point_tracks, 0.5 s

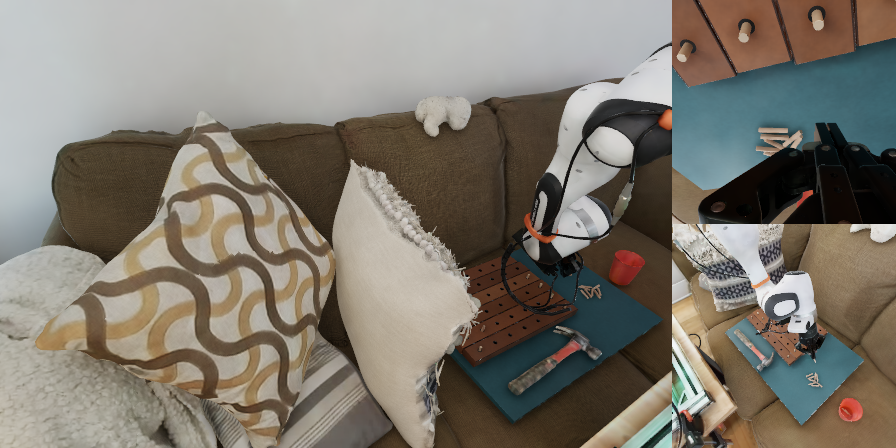R 635 133 1164, 40 68 61, -20 -59 79, 4. Camera 880, 5 -80 -60
0: (562.0, 243.5, 1.091)
1: (568.0, 274.9, 1.155)
2: (562.5, 269.0, 1.174)

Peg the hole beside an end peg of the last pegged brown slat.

0: (571.5, 237.1, 1.020)
1: (562.0, 276.1, 1.082)
2: (556.7, 271.1, 1.098)
